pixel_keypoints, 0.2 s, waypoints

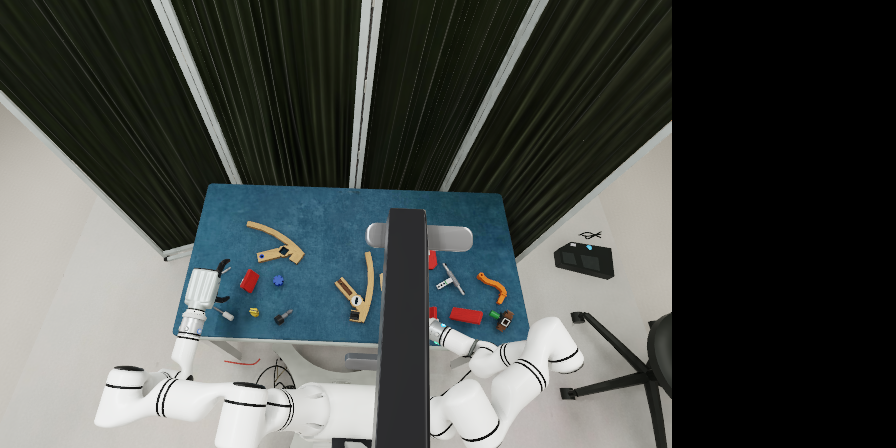R 208 304 1202, 7 24 97, -94 -31 15, 54, tips -9 65 134, -8 139 141, -15 90 84, -33 89 79, -52 94 76. L -332 166 1106, 34 -10 93, 4 -99 -12, 103, tips -8 34 134, -9 153 143, 6 84 87, 23 85 82, 42 91 79. Camera 1268, 1 -48 -88

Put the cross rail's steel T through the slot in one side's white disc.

R564637508570642507552632506
